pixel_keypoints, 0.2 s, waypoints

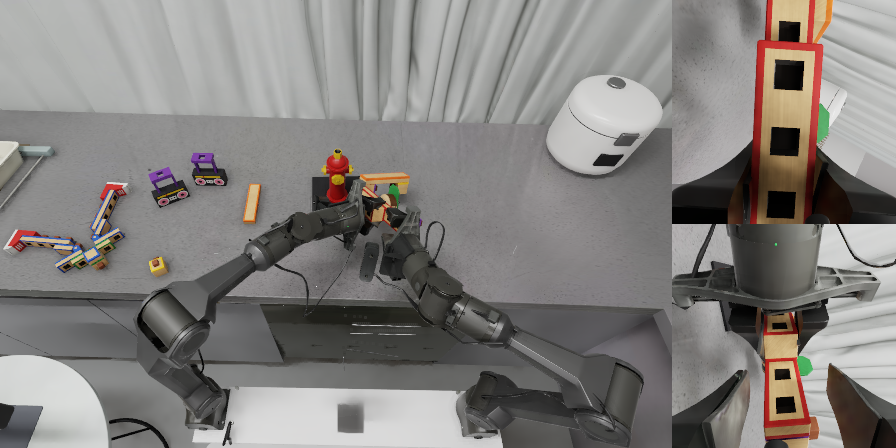R 109 3 786, -24 -52 82, 13 -85 -51, 57. L 92 -33 855, 76 -21 61, 11 -89 -45, 31. Camera 870, 0 -55 -83

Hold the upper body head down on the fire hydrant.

R572545515549517513556472518 L499494498540469506540481490
